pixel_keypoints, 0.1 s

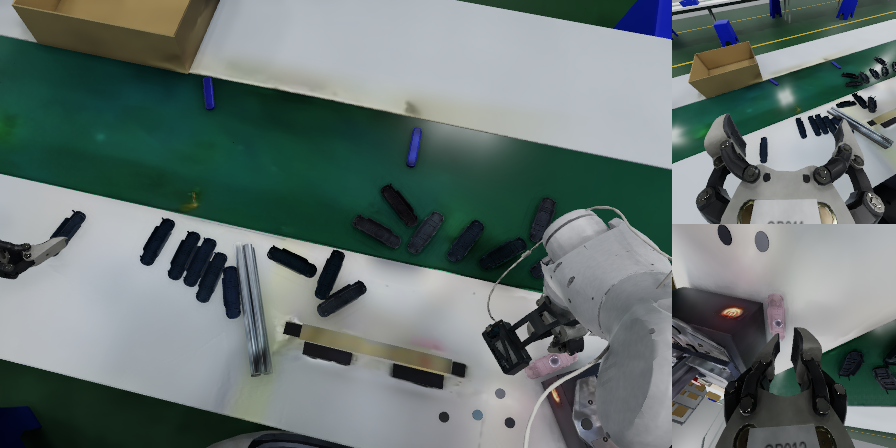R 330 182 924, 9 59 81, -34 -74 58, 15. L -397 -21 794, 57 -62 54, 81 55 -22, 126. Camera 975, 0 -38 -92

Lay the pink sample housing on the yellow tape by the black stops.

R733623498722692499710667496
